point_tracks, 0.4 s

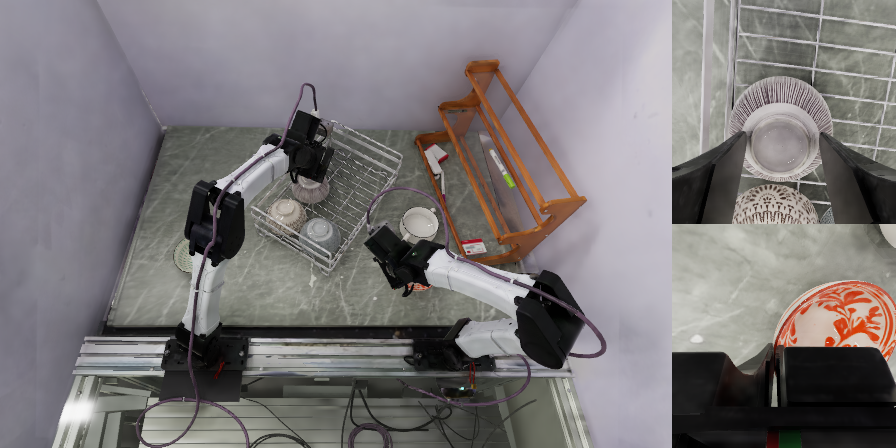R 163 137 968, -1 6 100, 88 -47 3, 4. L -70 -149 1067, 24 -7 97, 90 40 -19, 62. Camera 957, 4 -52 -86
0: (407.1, 280.2, 0.849)
1: (394.1, 278.2, 0.968)
2: (402.0, 274.0, 0.969)
10: (297.9, 169.4, 0.951)
11: (324.6, 177.7, 1.059)
12: (299.6, 167.3, 1.075)

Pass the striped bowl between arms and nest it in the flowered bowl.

0: (406.4, 281.4, 0.851)
1: (394.2, 279.5, 0.970)
2: (400.8, 275.9, 0.971)
10: (297.2, 171.5, 0.959)
11: (323.8, 180.0, 1.067)
12: (299.4, 169.7, 1.083)
